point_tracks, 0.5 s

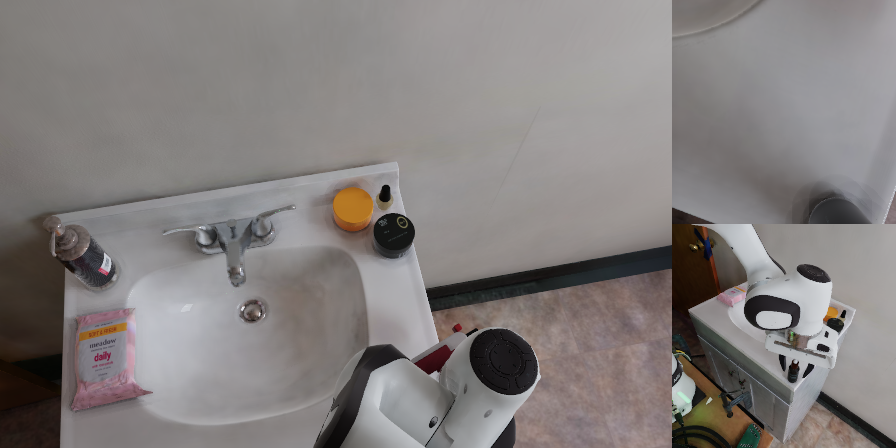R 167 285 859, 1 45 89, 87 -45 22, 61. Camera 949, 0 -45 -89
0: (462.1, 399.0, 0.752)
1: (424.5, 427.3, 0.850)
2: (468.7, 399.3, 0.868)

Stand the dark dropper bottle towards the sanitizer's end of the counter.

0: (460.9, 400.8, 0.750)
1: (440.4, 418.2, 0.855)
2: (451.4, 411.3, 0.859)
